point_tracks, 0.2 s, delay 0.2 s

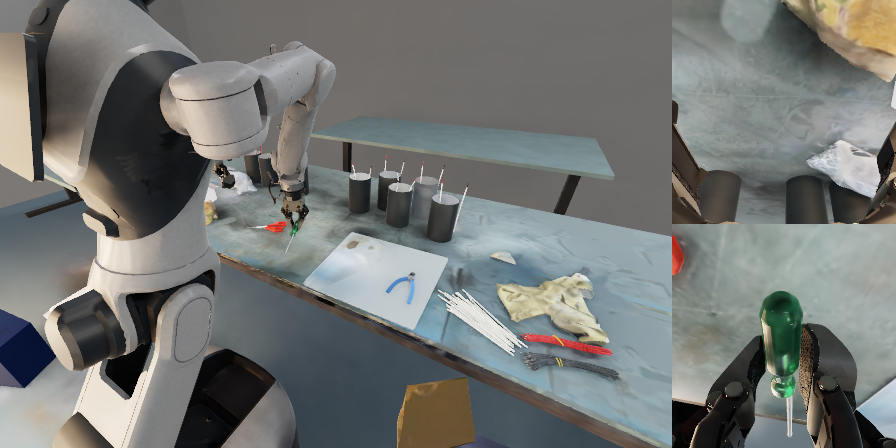R -142 7 1061, 2 86 50, 99 6 -14, 23. L -472 -153 1182, 1 87 50, -89 -22 40, 120. Camera 592, -1 -86 -50
0: (293.4, 195.4, 1.000)
1: (290.6, 225.5, 1.064)
2: (302.2, 226.2, 1.058)
10: (211.4, 156.5, 1.122)
11: (205.7, 183.0, 1.210)
12: (231.3, 188.8, 1.153)

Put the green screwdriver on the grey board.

0: (292.8, 192.9, 0.996)
1: (292.7, 223.5, 1.057)
2: (298.9, 223.9, 1.054)
